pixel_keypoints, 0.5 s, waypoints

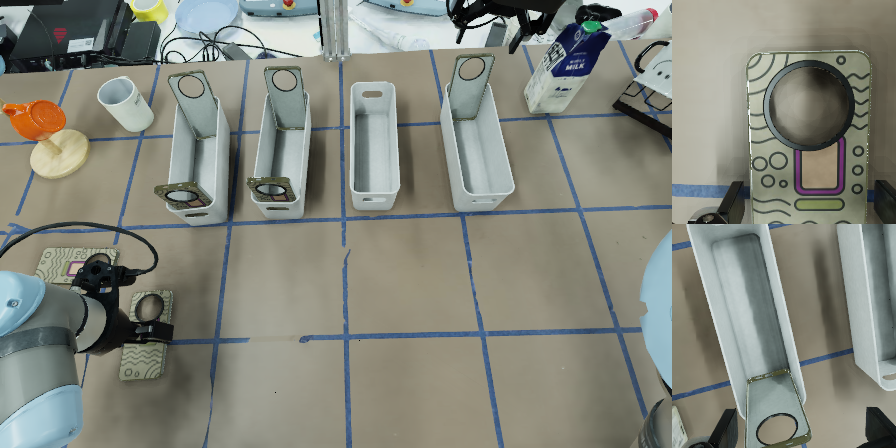R 249 -300 616, -5 39 92, -98 -20 3, 87. L -353 214 675, 5 41 91, 100 -8 -1, 88. Camera 693, -5 -41 -91

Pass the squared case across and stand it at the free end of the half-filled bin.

R679164412658311403598251419 L260653449319666458288670458
